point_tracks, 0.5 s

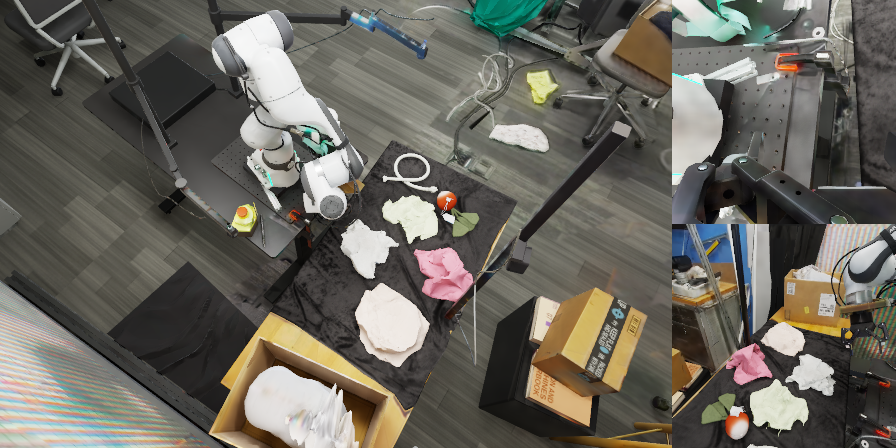R -15 -111 1535, -1 -18 98, 78 61 12, 88. Camera 1508, 0 -45 -89
0: (331.8, 197.1, 1.417)
1: (319.8, 183.6, 1.529)
2: (343.6, 202.2, 1.542)

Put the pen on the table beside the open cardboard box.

0: (310.9, 226.0, 1.483)
1: (314.2, 202.3, 1.582)
2: (311.2, 230.0, 1.614)
